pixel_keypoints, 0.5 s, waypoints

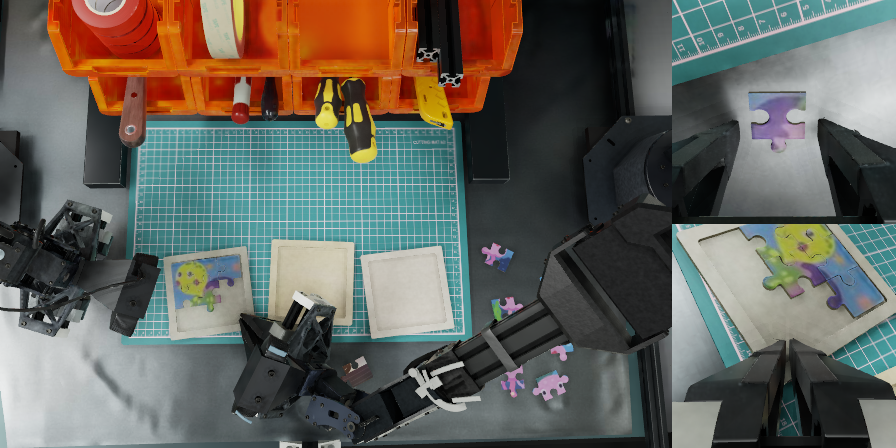R -110 124 759, -70 -41 59, 45 -89 -9, 0. L -315 65 768, -5 19 98, -28 94 -19, 41. Camera 790, 3 -19 -98

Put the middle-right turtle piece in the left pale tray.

R479726504414660505420639505 L216559507250599508262551503
